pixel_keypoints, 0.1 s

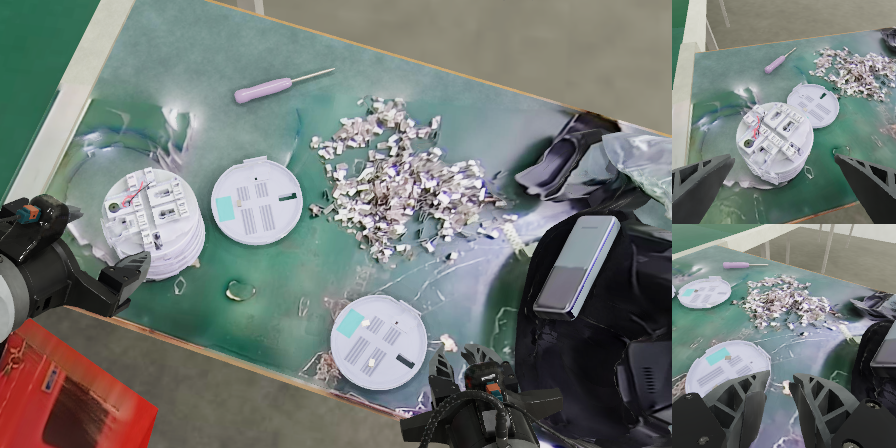R 120 134 1004, -15 -53 84, 98 -17 6, 22. L -224 13 988, 39 -27 88, 84 50 -22, 79. Camera 1062, 0 -39 -92

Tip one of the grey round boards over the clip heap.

R633854519581737517617726518 L175516506292528509218446510
